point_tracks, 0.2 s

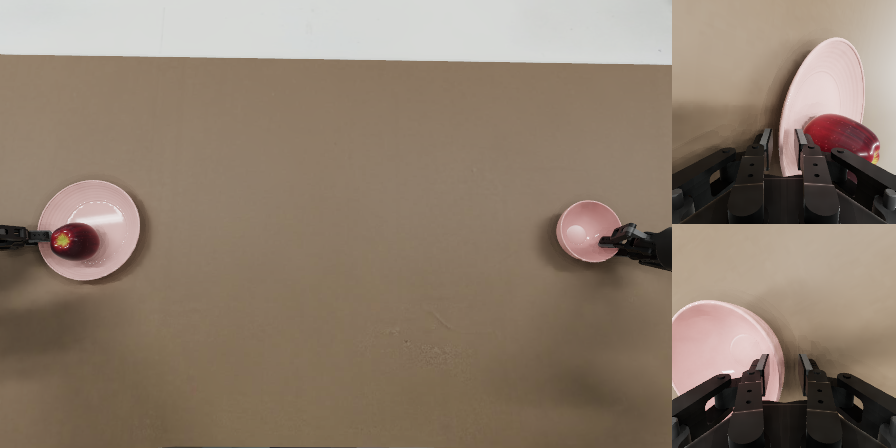R 540 44 836, -27 2 96, 82 52 22, 27. L -578 27 838, 70 -1 72, 69 -25 -68, 21. Camera 869, 1 -17 -99
0: (679.0, 248.7, 0.720)
1: (606.5, 240.4, 0.831)
2: (623.1, 252.8, 0.841)
10: (-44.0, 240.5, 0.752)
11: (40.5, 235.5, 0.824)
12: (35.7, 240.3, 0.852)

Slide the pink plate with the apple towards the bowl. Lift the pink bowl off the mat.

0: (678.1, 248.4, 0.721)
1: (610.5, 243.6, 0.834)
2: (617.6, 248.9, 0.838)
10: (-41.7, 240.4, 0.754)
11: (41.2, 236.9, 0.833)
12: (38.8, 239.3, 0.847)
